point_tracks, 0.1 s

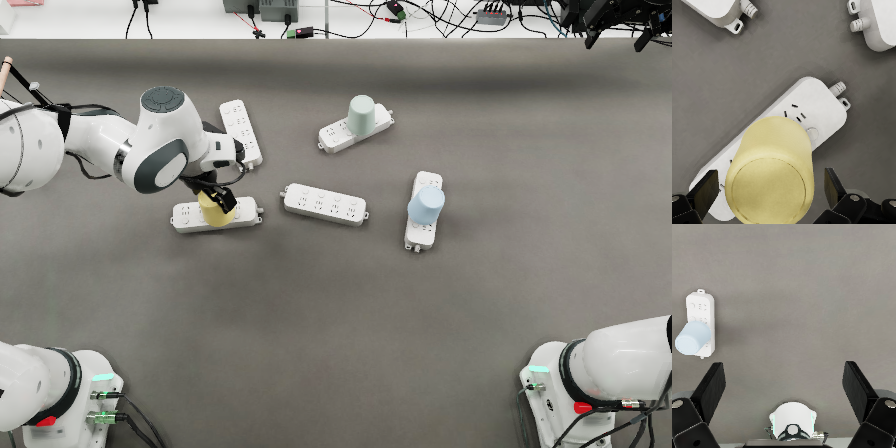R 504 -322 807, -4 45 89, 100 6 1, 88. L -291 -52 1042, -1 44 90, 83 51 -24, 88. Camera 1034, 2 -39 -92
0: (656.1, -12.6, 0.700)
1: (581.8, 46.3, 0.807)
2: (640.6, 50.2, 0.808)
10: (199.6, 174.3, 0.934)
11: (230.6, 213.3, 1.029)
12: (195.7, 190.7, 1.054)

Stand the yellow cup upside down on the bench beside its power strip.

10: (200.3, 173.1, 0.936)
11: (231.2, 212.3, 1.030)
12: (196.4, 189.8, 1.056)
